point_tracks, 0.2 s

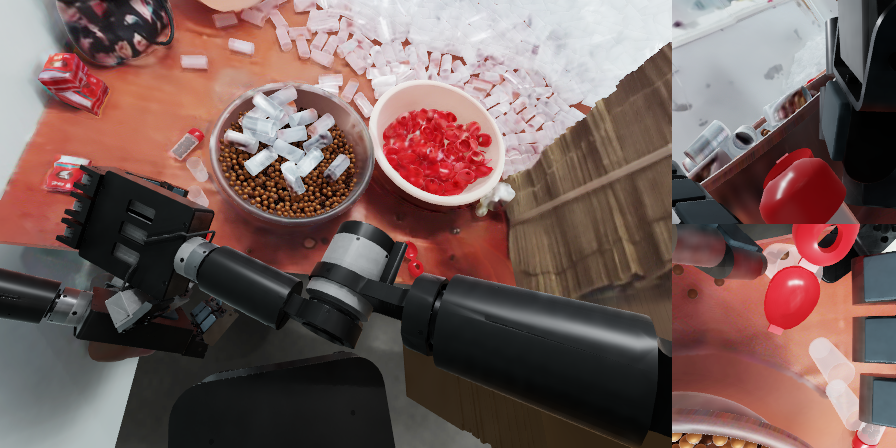R -240 40 455, 17 12 98, 47 86 -19, 46, tips -112 -62 133, -110 -114 136, -88 -134 134, -65 -154 126. L -222 40 495, 33 -90 27, 94 34 -2, 22, tips -110 68 129, -102 104 125, -71 113 124, -48 131 116. Camera 585, 13 -32 -94
0: (104.4, 246.3, 0.337)
1: (169.3, 231.4, 0.461)
2: (185.7, 269.9, 0.448)
3: (-0.112, -0.062, 0.133)
4: (-0.110, -0.114, 0.136)
5: (-0.088, -0.134, 0.134)
6: (-0.065, -0.154, 0.126)
10: (166.0, 320.9, 0.462)
11: (213.0, 252.9, 0.494)
12: (189.2, 244.2, 0.495)
13: (-0.110, 0.068, 0.129)
14: (-0.102, 0.104, 0.125)
15: (-0.071, 0.113, 0.124)
16: (-0.048, 0.131, 0.116)

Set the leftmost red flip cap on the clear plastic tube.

0: (99.4, 243.9, 0.328)
1: (167.2, 229.8, 0.451)
2: (183.5, 268.4, 0.439)
3: (-0.112, -0.063, 0.133)
5: (-0.087, -0.134, 0.134)
10: (165.9, 321.0, 0.462)
11: (212.9, 252.8, 0.494)
12: (189.3, 244.3, 0.495)
13: (-0.110, 0.067, 0.130)
14: (-0.102, 0.104, 0.126)
16: (-0.049, 0.131, 0.116)
